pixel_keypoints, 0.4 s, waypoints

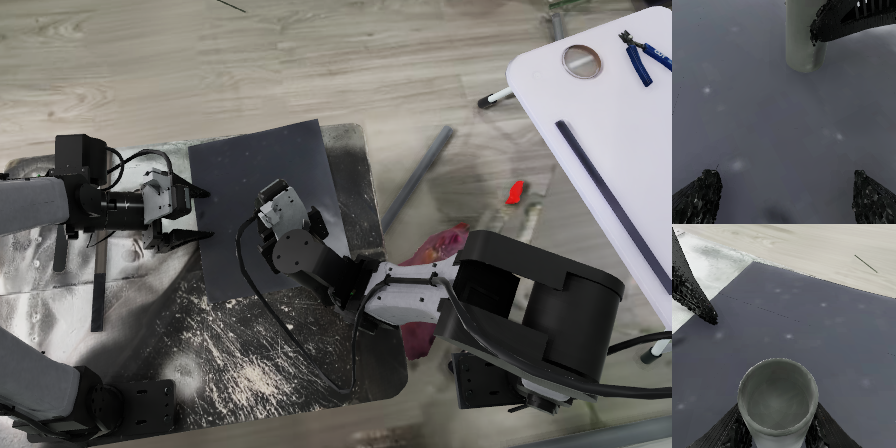R -108 -21 717, -58 -55 60, 78 -58 22, 27. L -213 -16 737, 82 2 57, 16 95 -26, 67. Camera 727, 4 -27 -96

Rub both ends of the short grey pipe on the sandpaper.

R513547520468487531477476521 L291492514370540521365462527
